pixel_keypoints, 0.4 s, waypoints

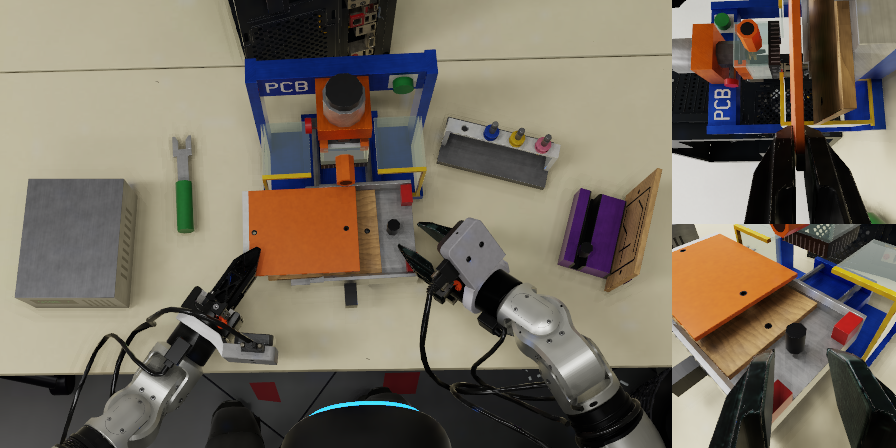R 90 18 868, -69 -49 53, 67 -71 21, 31. L -92 37 870, 55 -80 23, 0 27 96, 4. Camera 938, 0 -28 -96

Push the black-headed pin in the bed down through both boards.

R665612502564553502596501503 L354682501418552499416546504
